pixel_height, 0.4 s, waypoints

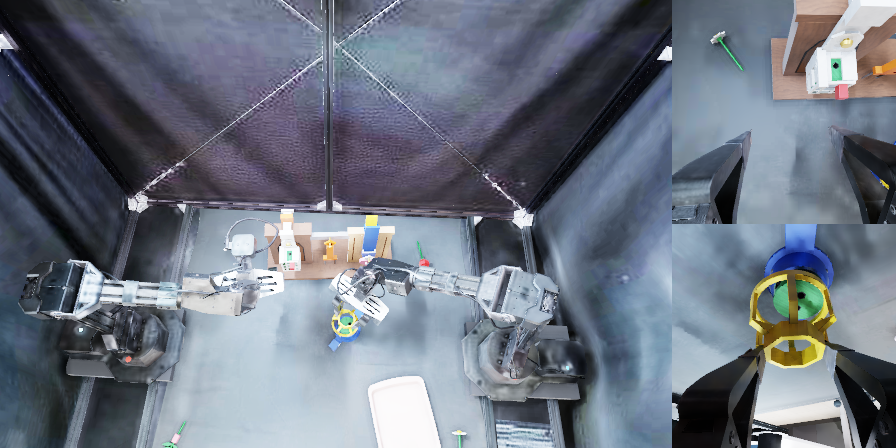R 38 1170 310, -26 93 -25, 79 5 -62, 43. L -178 1050 382, 3 82 57, 100 -7 5, 61. Camera 1267, 1 90 44, 100 -1 0

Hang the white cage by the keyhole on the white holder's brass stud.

R347319099500499501457 L259274218500500500501
